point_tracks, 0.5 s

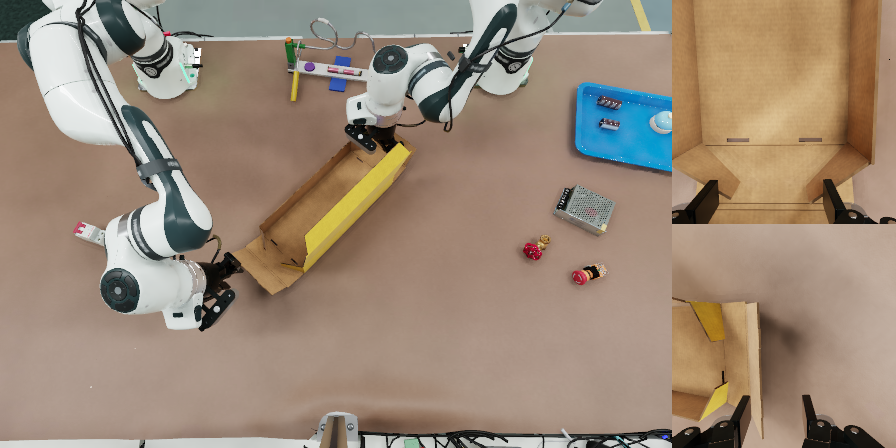R -249 127 952, 24 9 97, -64 77 9, 46. L 116 -204 1126, 1 36 93, -73 -63 25, 85. Camera 1044, -1 -35 -94
0: (203.6, 279.7, 0.836)
1: (240.4, 266.8, 0.949)
2: (223.4, 287.7, 0.955)
10: (381.2, 126.9, 1.014)
11: (363.2, 141.0, 1.140)
12: (391.5, 162.9, 1.113)

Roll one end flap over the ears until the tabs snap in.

0: (208.7, 287.1, 0.879)
1: (243.1, 274.3, 0.992)
2: (227.1, 294.3, 0.998)
10: (381.3, 128.2, 1.021)
11: (363.5, 141.8, 1.147)
12: (391.5, 163.6, 1.120)
